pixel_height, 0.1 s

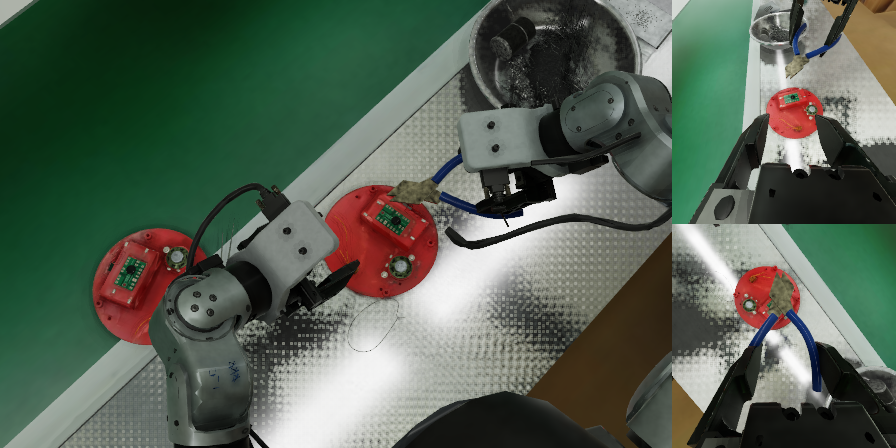R 136 641 264, -54 84 1, -11 -8 99, 56. L -4 631 193, 64 56 53, 60 8 -80, 52. Camera 729, 0 95 32, 100 0 0

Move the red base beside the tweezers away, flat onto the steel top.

R483168087499513501459 L315246096501494499499
